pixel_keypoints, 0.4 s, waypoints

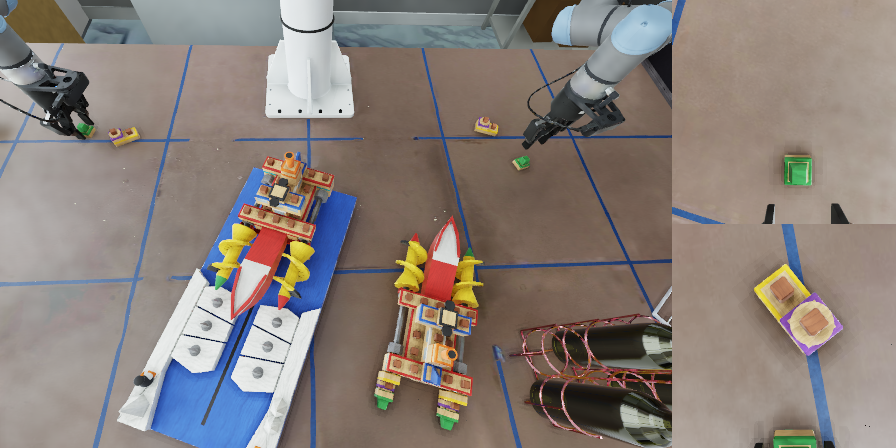R -693 -262 843, -4 42 90, -11 90 -43, 49. L 529 -218 815, -5 42 91, -93 30 -19, 50. Camera 705, 5 -42 -91

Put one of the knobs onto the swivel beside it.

R216306500257342502244375498 L728332510683387508707377510
